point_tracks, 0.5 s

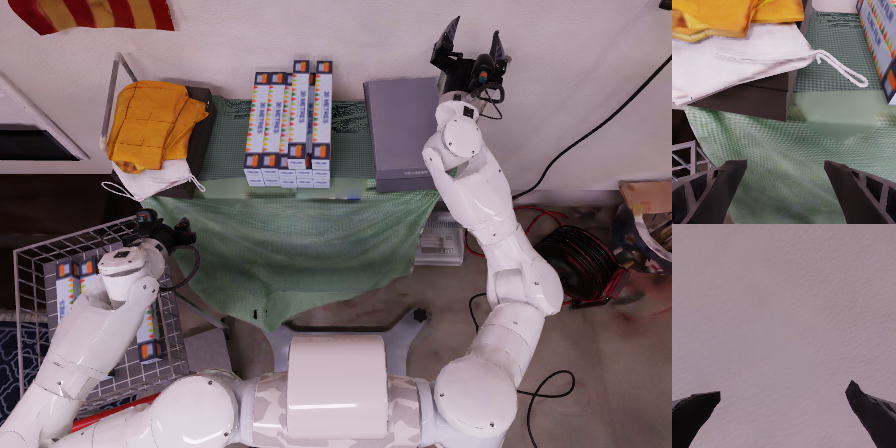R 273 -379 850, 25 -94 21, 94 29 20, 88. L -369 -3 970, -4 -42 91, 100 -5 2, 57. Camera 1024, 0 -38 -93
0: (461.5, 86.7, 0.825)
1: (449.1, 23.5, 0.839)
2: (496.2, 44.2, 0.861)
10: (155.4, 247.3, 0.861)
11: (190.7, 221.8, 0.971)
12: (156.6, 223.5, 0.970)

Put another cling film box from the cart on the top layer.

10: (130.7, 270.1, 0.878)
11: (166.3, 243.8, 0.990)
12: (132.9, 247.8, 0.987)
